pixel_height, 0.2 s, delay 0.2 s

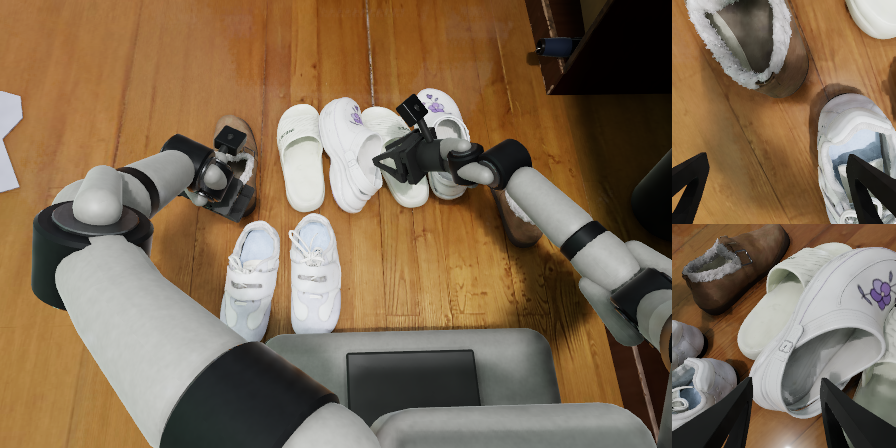R 104 814 478, -73 60 34, 59 30 75, 43. L -205 827 394, 0 97 23, 91 10 -39, 88. Camera 988, 1 92 38, 100 -1 0

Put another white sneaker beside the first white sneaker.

R375162138471538535501 L219197160500500500501
